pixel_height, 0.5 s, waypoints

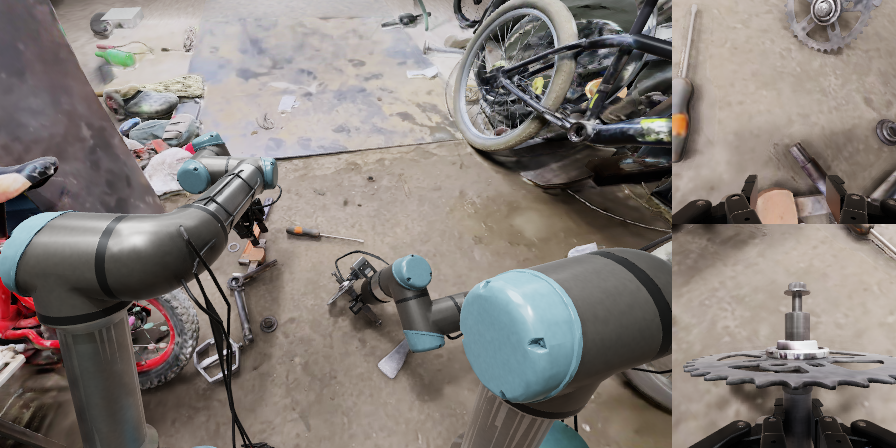R 55 885 494, -34 90 29, 66 1 75, 23. L -231 808 664, 33 90 -28, -23 -22 -95, 60. Camera 925, 0 75 66, 100 0 0

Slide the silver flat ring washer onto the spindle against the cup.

R357300040500499499477 L228234073534499539499
